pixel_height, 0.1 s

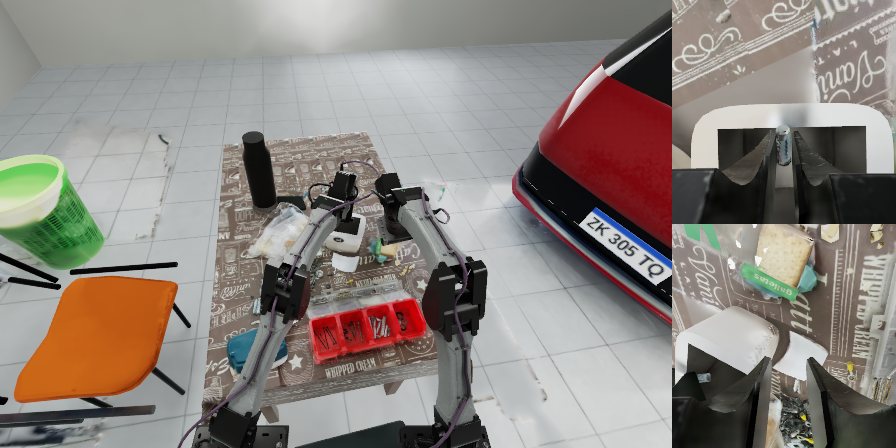R 172 720 586, 23 91 34, 15 32 -94, 25. L 49 756 714, 17 65 74, 98 -1 -22, 11. Camera 867, 3 75 66, 100 -3 0

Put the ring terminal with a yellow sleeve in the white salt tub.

R385238147500500500499 L342222076494500503489
